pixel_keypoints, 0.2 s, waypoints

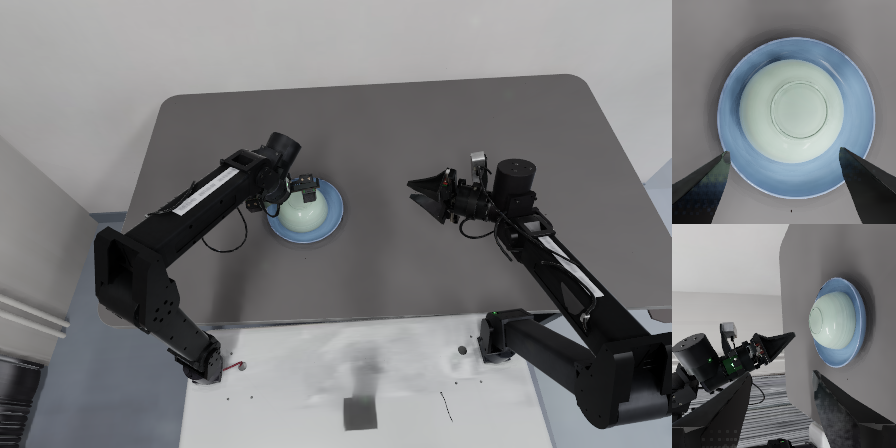R 157 -64 747, -86 -24 45, 29 50 82, 43. L -112 -58 854, 10 10 99, 98 -18 -8, 76. Camera 843, -2 -48 -88

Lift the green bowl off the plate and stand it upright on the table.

R645477477582442474583465469 L445446500473456505435466497
